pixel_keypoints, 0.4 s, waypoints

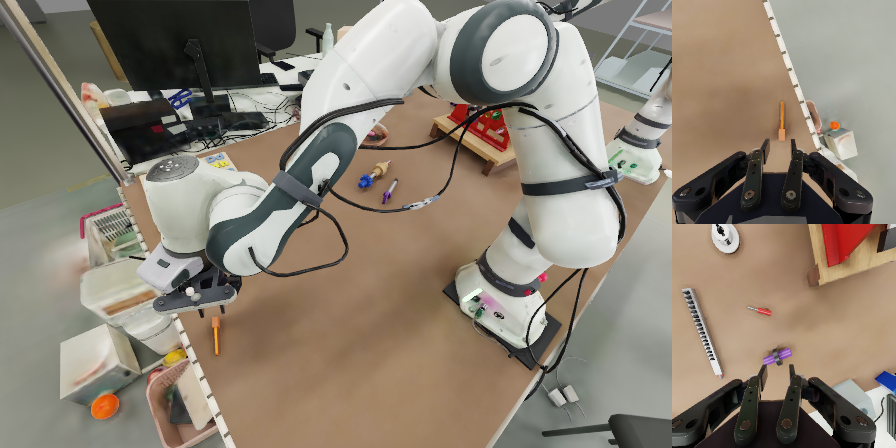R 650 -695 1342, -18 55 82, -95 13 -29, 38. L -271 187 608, -14 76 63, -93 11 -34, 38. Camera 669, 7 -65 -76

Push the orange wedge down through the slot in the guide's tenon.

R645258522633294522626295522 L367574498362631499390623499
